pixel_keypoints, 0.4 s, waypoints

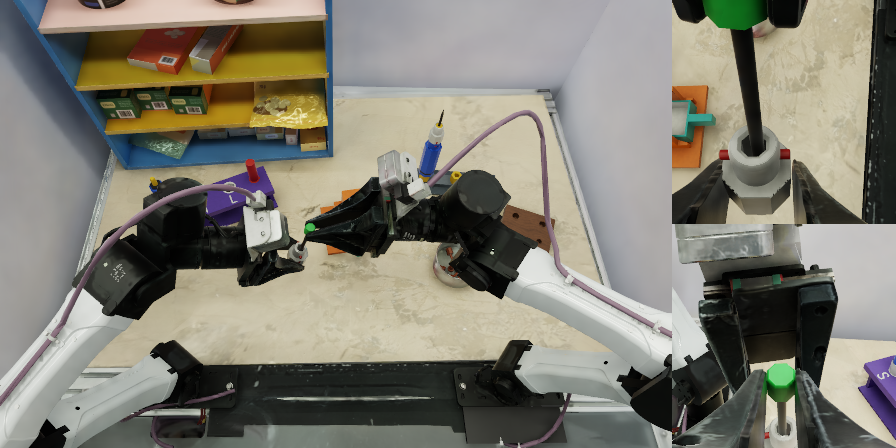R -27 5 628, -98 -4 -18, -4 -90 43, 12. L -60 47 712, 92 0 40, 17 90 -40, 28. Camera 949, 0 -49 -87

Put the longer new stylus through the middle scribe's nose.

R560520530476525538475506529 L380550500462556508459538492
